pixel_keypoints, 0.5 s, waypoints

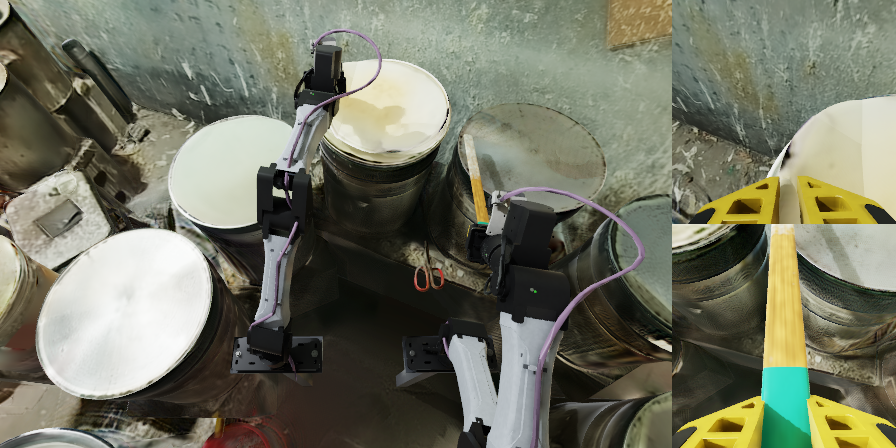R 289 19 705, 13 -29 95, 99 13 -9, 18. L -29 -394 952, -4 -62 79, 100 -6 0, 9. Camera 1694, -2 -46 -89

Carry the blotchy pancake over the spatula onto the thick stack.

R665537603651493575661497576 L486313550489296551483296551
